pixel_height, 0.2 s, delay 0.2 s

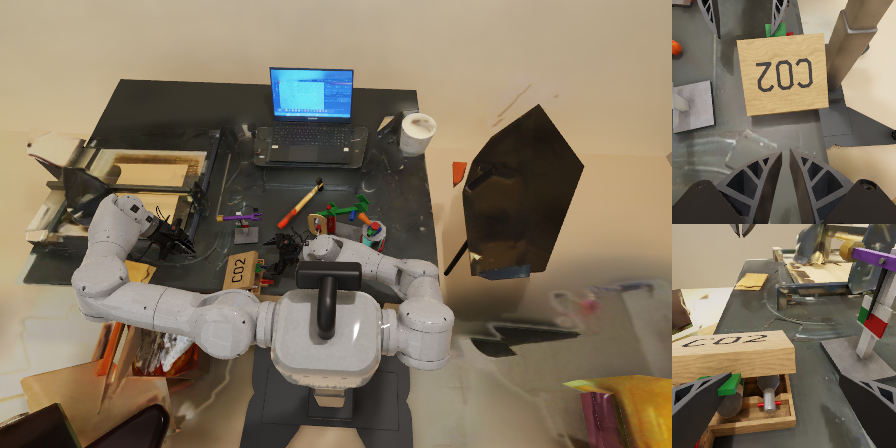R -245 1186 557, -91 39 13, 15 1 99, 85. L -469 1095 526, 50 86 -8, -15 -1 -99, 16. Camera 1261, 1 86 50, 100 -1 0

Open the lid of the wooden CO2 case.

R242248140499512494501 L192252165500500500499
